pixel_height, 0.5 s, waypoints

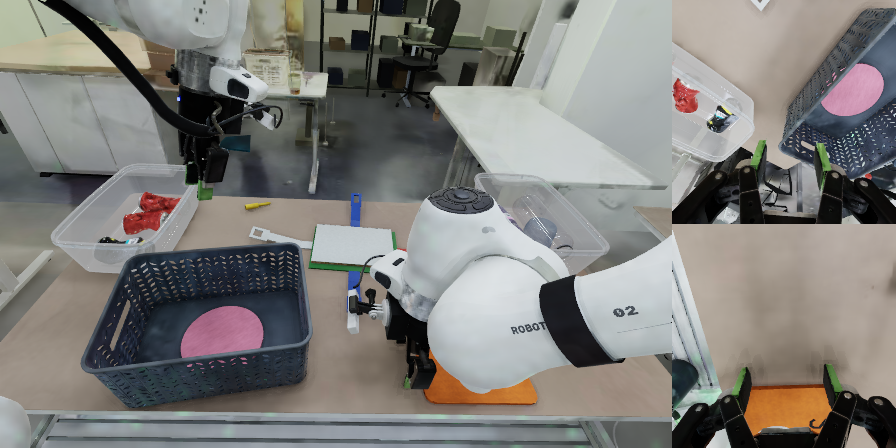R 151 544 311, 0 100 0, -1 0 100, 76. L -224 316 495, -20 96 -17, 65 0 -76, 48. Camera 555, 3 61 79, 100 -5 0

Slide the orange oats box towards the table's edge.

R405365001500500500499 L199187240500500500501
